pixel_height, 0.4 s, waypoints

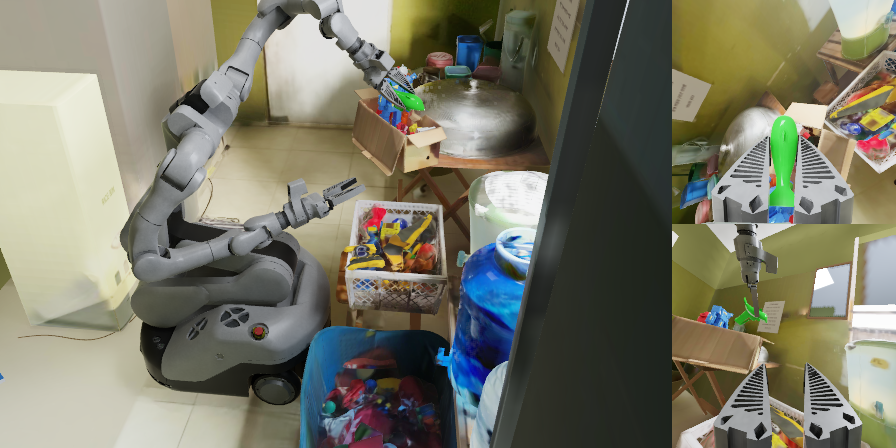R 63 935 1581, 89 -27 36, 30 -22 -93, 67. L 227 746 1812, 69 72 10, -55 61 -57, 47. Camera 1684, 0 56 83, 100 0 0

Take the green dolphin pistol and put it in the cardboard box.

R356185748500500500502 L414097923520491525456
